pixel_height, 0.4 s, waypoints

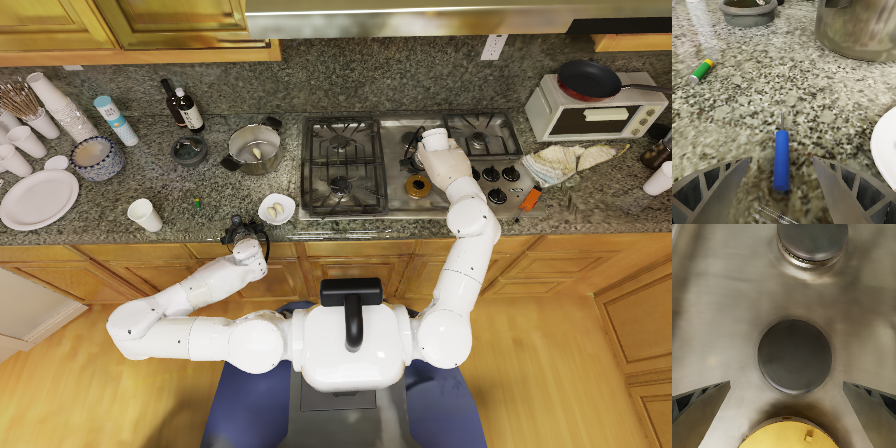R 286 1064 852, -2 88 48, 99 -5 13, 83. L -355 1063 605, -34 57 75, 91 0 41, 47. Camera 1092, -1 87 49, 100 2 0

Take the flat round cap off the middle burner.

R418177054487453482460 L240224029500500500499
